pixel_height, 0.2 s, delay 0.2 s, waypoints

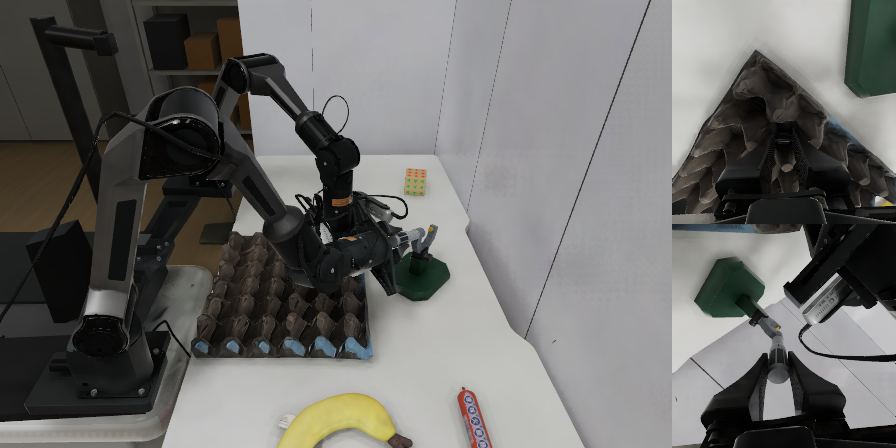R 111 450 618, 64 30 71, -37 -69 62, 24. L 4 555 711, -1 100 1, 65 1 -76, 21. Camera 598, 0 56 83, 100 0 0

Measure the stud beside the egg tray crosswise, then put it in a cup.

R398240149499500500493 L339257036499500499490
